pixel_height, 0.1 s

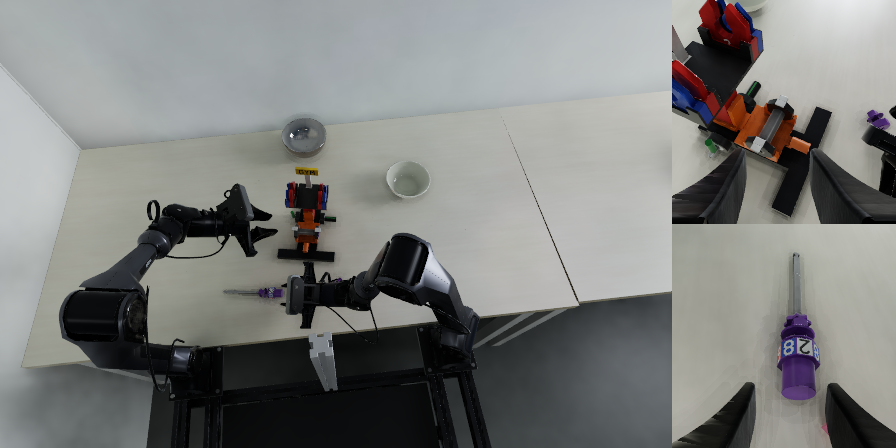R -141 964 309, -79 58 18, 3 -25 97, 39. L -176 816 438, 70 64 31, 35 6 -93, 37. Camera 998, -1 88 47, 100 1 0

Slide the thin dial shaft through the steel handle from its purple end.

R283294032501500502502 L268225182
